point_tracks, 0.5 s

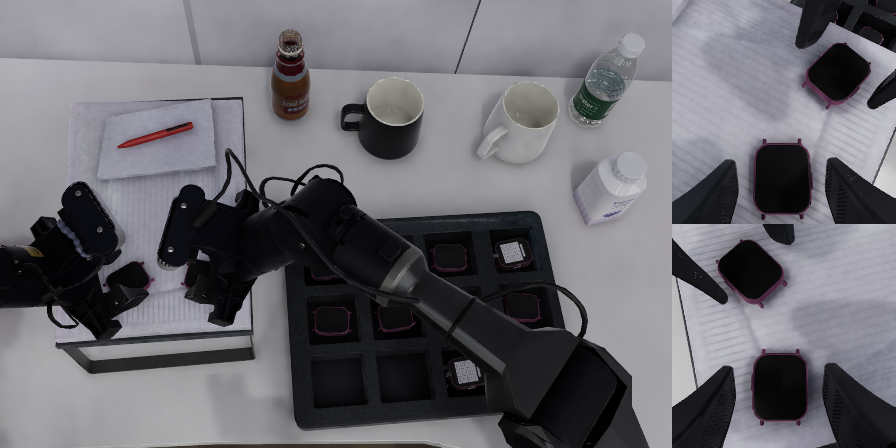R -147 51 797, -58 26 77, 16 -89 42, 53. L -234 57 793, 40 7 92, 59 75 -31, 53. Camera 933, 6 -41 -91
0: (257.3, 244.6, 0.705)
1: (195.3, 301.1, 0.782)
2: (211.3, 239.9, 0.813)
10: (38.1, 276.2, 0.683)
11: (139.4, 302.2, 0.781)
12: (106.6, 251.0, 0.804)

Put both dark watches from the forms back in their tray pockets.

0: (259.5, 250.9, 0.718)
1: (196.5, 304.6, 0.795)
2: (212.1, 244.0, 0.825)
10: (43.5, 282.2, 0.696)
11: (144.0, 305.8, 0.794)
12: (111.2, 253.9, 0.817)
